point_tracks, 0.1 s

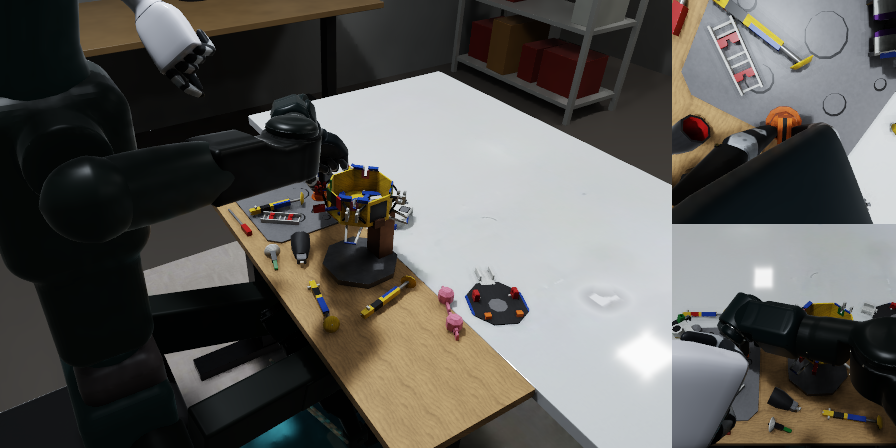R -37 -79 1252, -8 76 64, 49 -53 69, 12, tips -31 65 213, -23 95 206, -28 67 143, -46 80 131, -69 90 130. L -235 -229 962, 38 68 63, 30 55 -78, 21, tips 8 74 218, 2 115 213, 16 74 153, 34 84 140, 58 94 142. Camera 747, -1 -81 -58
0: (323.2, 144.0, 1.175)
1: (316.1, 192.7, 1.241)
2: (323.2, 186.0, 1.263)
3: (-0.031, 0.065, 0.213)
4: (-0.023, 0.095, 0.206)
5: (-0.028, 0.067, 0.143)
6: (-0.046, 0.080, 0.131)
7: (-0.069, 0.090, 0.130)
10: (160.8, 30.4, 0.886)
11: (202.0, 96.9, 0.946)
12: (199.3, 88.2, 0.977)
13: (0.008, 0.074, 0.218)
14: (0.002, 0.115, 0.213)
15: (0.016, 0.074, 0.153)
16: (0.034, 0.084, 0.140)
17: (0.058, 0.094, 0.142)

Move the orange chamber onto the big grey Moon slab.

0: (320.0, 149.9, 1.181)
1: (313.5, 196.9, 1.250)
2: (318.0, 192.6, 1.264)
3: (-0.031, 0.066, 0.213)
10: (160.9, 30.3, 0.886)
11: (202.3, 97.5, 0.943)
12: (199.2, 87.5, 0.980)
14: (0.002, 0.114, 0.213)
